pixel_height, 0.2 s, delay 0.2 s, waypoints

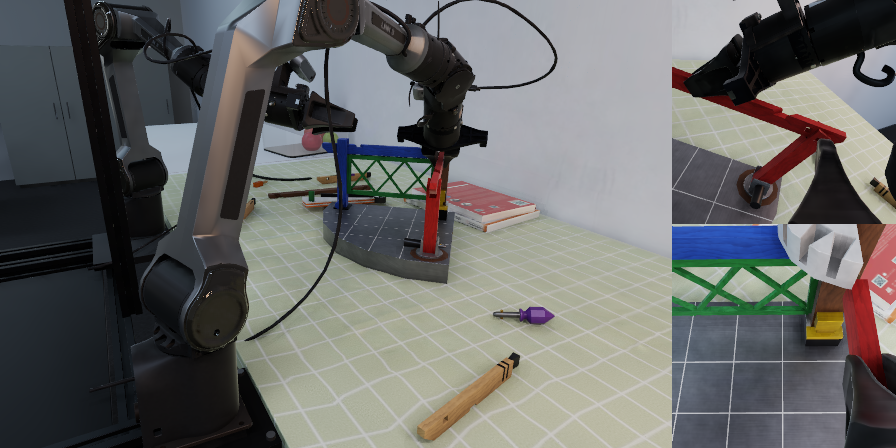R 187 165 791, 19 70 69, 96 1 -27, 10. L 18 87 707, 96 17 -23, -16 -32 -93, 29. Camera 337, 0 34 94, 100 0 0

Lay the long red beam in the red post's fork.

R440159173499500500490 L348121249500501501501
